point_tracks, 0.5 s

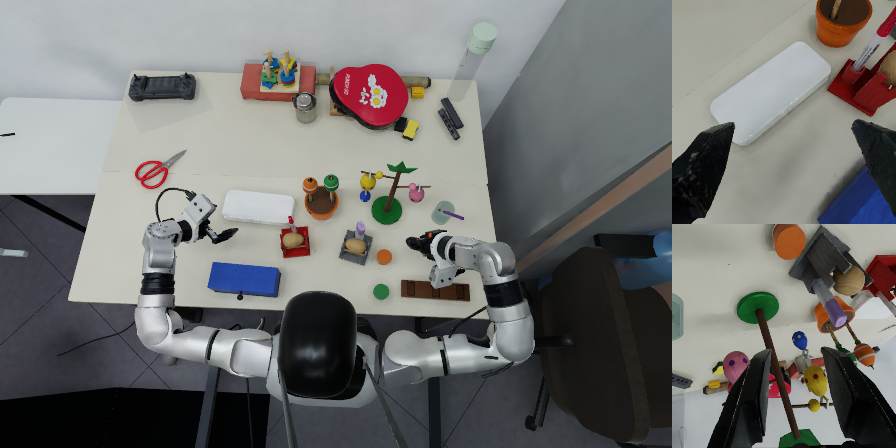R 187 37 855, -38 -11 92, -92 17 -36, 36. L -282 -13 916, 57 -25 78, 67 69 -27, 82. Camera 1004, 0 -35 -94
0: (450.4, 248.5, 0.744)
1: (425.9, 237.7, 0.865)
2: (406.0, 242.1, 0.844)
10: (180.2, 231.3, 0.822)
11: (235.6, 232.9, 0.902)
12: (211.6, 204.8, 0.930)

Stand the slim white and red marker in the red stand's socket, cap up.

done
